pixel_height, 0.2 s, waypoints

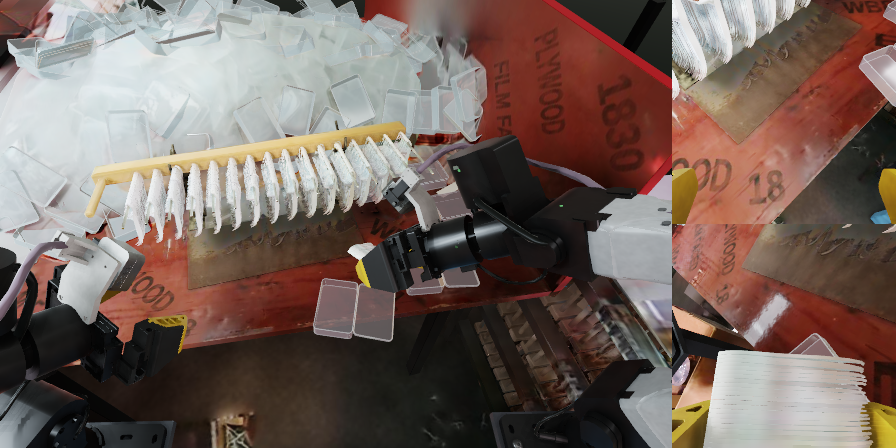R 61 438 295, -77 62 16, 55 52 66, 70. L -220 423 226, 45 58 68, 83 0 -56, 93. Camera 554, 1 77 64, 100 -1 0

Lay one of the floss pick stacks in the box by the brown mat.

R368256117519482486495 L149302131500500500501
